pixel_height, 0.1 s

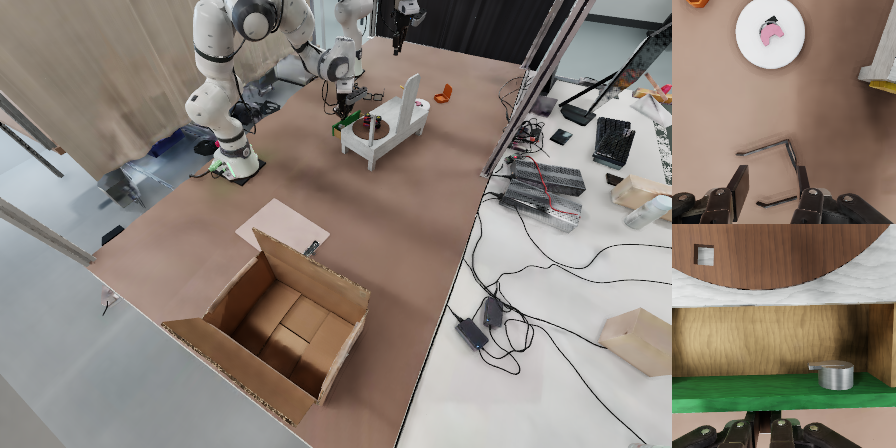R 27 772 1186, -1 100 -1, -72 -1 -70, 13. L 303 593 1500, -1 100 0, -49 0 -87, 40. Camera 864, -1 81 58, 100 2 0

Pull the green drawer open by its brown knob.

R334115092502500499487 L398051271500500500499
